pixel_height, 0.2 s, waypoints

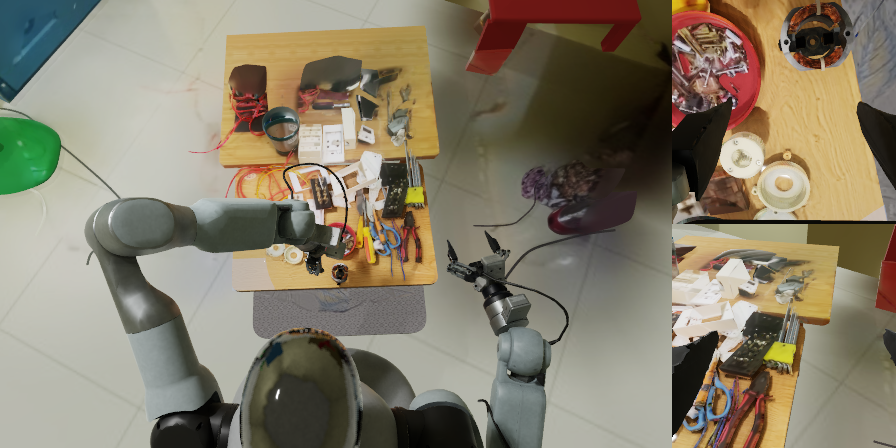R 308 1013 337, -22 28 93, 97 -1 23, 92. L -38 1187 330, 20 98 0, -26 5 -96, 73. Camera 1285, -1 94 34, 100 1 0

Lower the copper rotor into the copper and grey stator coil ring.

L320253098504505509501
